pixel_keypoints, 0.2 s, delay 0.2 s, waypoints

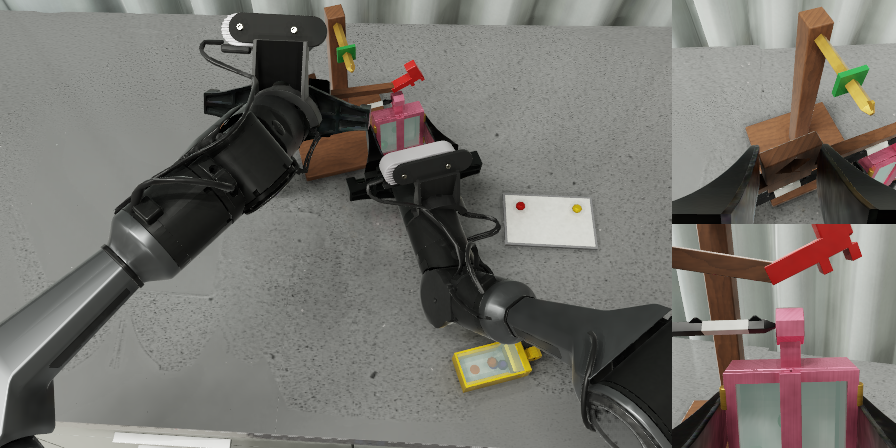R 75 -106 745, -24 -83 50, 97 -21 11, 61. L -36 -132 644, 14 -40 91, 99 10 -10, 29. Camera 715, -4 -47 -88

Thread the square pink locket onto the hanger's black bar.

R576500498529378500561368494 L439352500474308502455306498
